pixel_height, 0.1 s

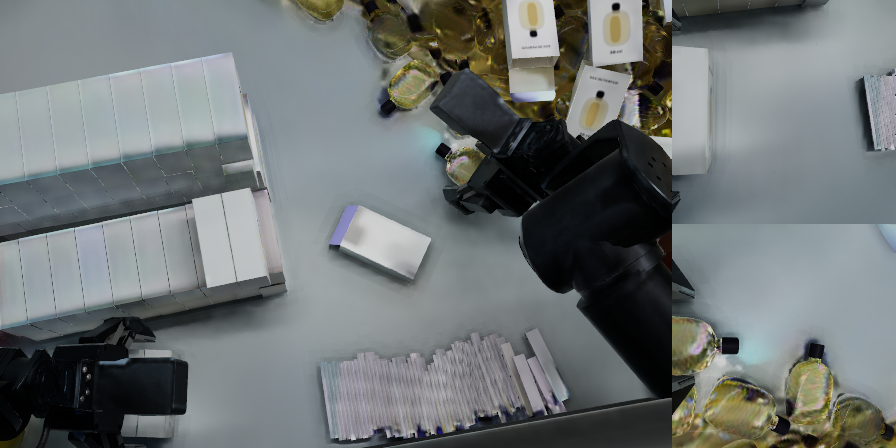R 156 875 283, -29 91 28, 59 -6 80, 59. L -199 855 34, 34 94 -1, -3 0 -100, 103. Camera 902, 0 97 25, 100 0 0

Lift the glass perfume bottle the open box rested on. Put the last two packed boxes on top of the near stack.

R467176022498500501499 L148394036500500500501
